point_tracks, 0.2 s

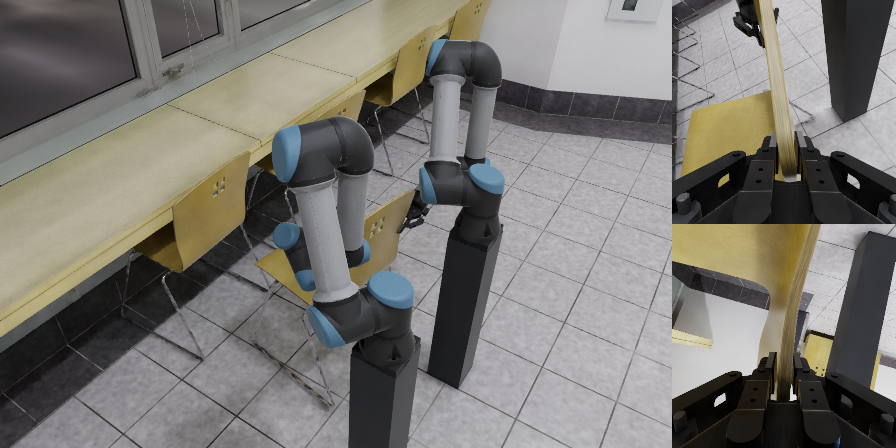R 228 13 2128, -59 74 -32, 81 54 -25, 13. L -5 85 1840, 46 19 87, 54 72 -44, 13. Camera 1249, 0 -78 -62
0: (416.3, 203.6, 2.167)
1: (394.5, 225.0, 2.132)
2: (402.1, 229.9, 2.124)
10: (315.5, 245.0, 1.736)
11: (337.2, 254.8, 1.833)
12: (331.5, 247.0, 1.848)

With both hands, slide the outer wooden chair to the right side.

0: (410.9, 206.0, 2.155)
1: (390.6, 228.5, 2.117)
2: (395.2, 231.5, 2.112)
10: (308.9, 248.2, 1.721)
11: (330.0, 256.2, 1.821)
12: (326.5, 251.3, 1.830)
